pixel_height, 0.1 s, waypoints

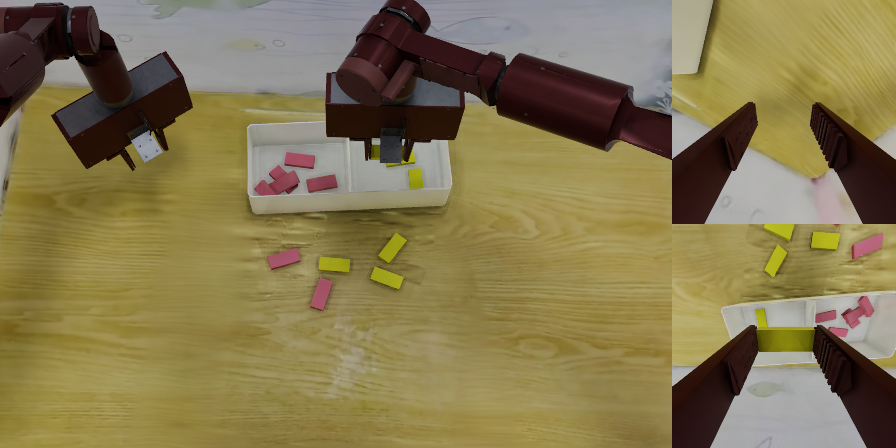R 69 986 474, 0 100 -1, -100 0 3, 44. L -269 1032 495, -1 100 0, -82 0 -57, 45. Camera 1143, 0 94 35, 100 0 0

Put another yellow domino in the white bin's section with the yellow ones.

R383180032501499500494 L145151112500500499499
